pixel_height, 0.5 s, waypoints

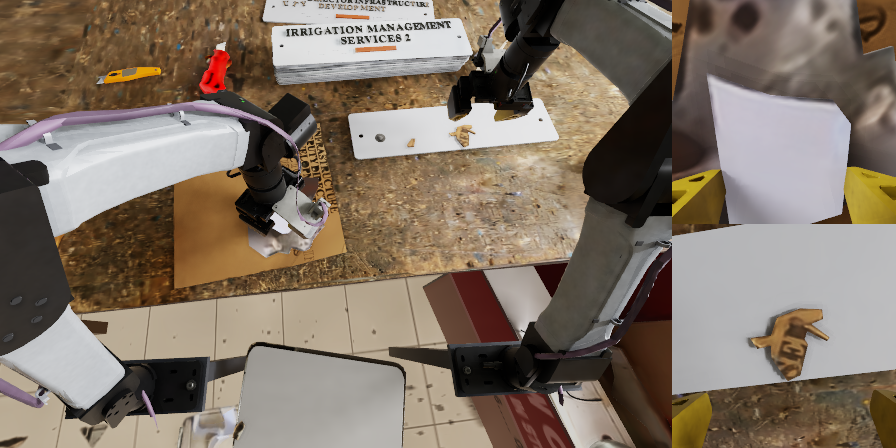R 301 481 431, -1 99 12, 100 0 2, 82. L -100 526 233, -1 100 0, -53 0 -85, 60. Camera 564, 2 93 37, 100 -2 0

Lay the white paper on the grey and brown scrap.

R477116083499499500499 L279216022500500501514
